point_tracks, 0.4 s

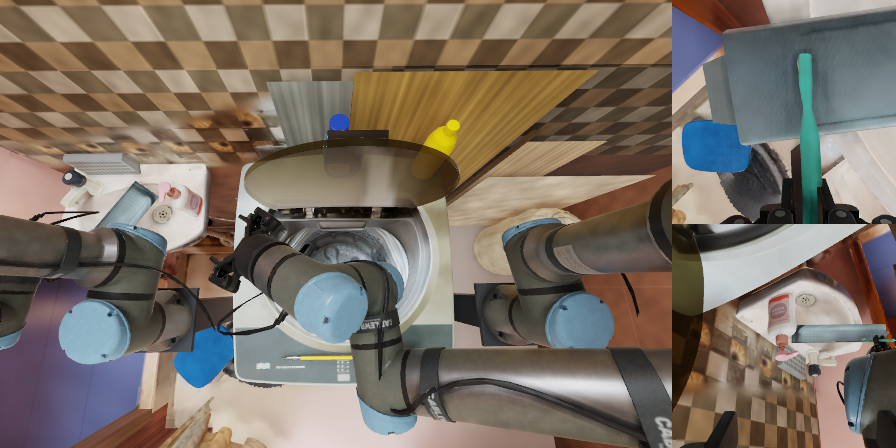R -207 28 516, -68 -21 70, -49 84 -23, 88. L -749 119 813, -1 23 97, 63 -76 19, 16. Camera 761, 1 -24 -97
0: (258.3, 256.7, 0.432)
1: (244.7, 215.2, 0.528)
2: (212.0, 262.6, 0.504)
10: (49.3, 258.9, 0.697)
11: (94.8, 258.3, 0.817)
12: (85.3, 267.6, 0.810)

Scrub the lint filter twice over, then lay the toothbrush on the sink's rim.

10: (57.1, 251.0, 0.703)
11: (99.2, 253.9, 0.822)
12: (93.7, 258.9, 0.818)
